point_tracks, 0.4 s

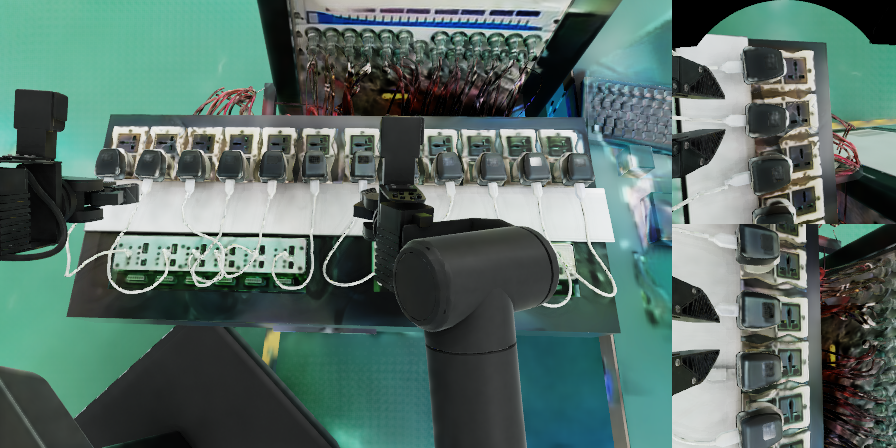R 79 -42 693, 1 -25 97, 100 3 0, 26. L -330 -51 690, 5 -14 99, 100 8 -4, 30. Camera 724, 0 -35 -94
0: (397.0, 214.6, 0.577)
1: (372.4, 196.7, 0.693)
2: (402.3, 197.5, 0.693)
10: (72.2, 197.3, 0.572)
11: (137.6, 191.9, 0.689)
12: (105.8, 189.5, 0.691)

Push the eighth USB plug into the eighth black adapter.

0: (417.7, 213.0, 0.572)
1: (389.3, 201.5, 0.691)
2: (419.8, 202.1, 0.690)
10: (55.7, 215.5, 0.558)
11: (126.6, 203.4, 0.674)
12: (94.2, 199.8, 0.677)
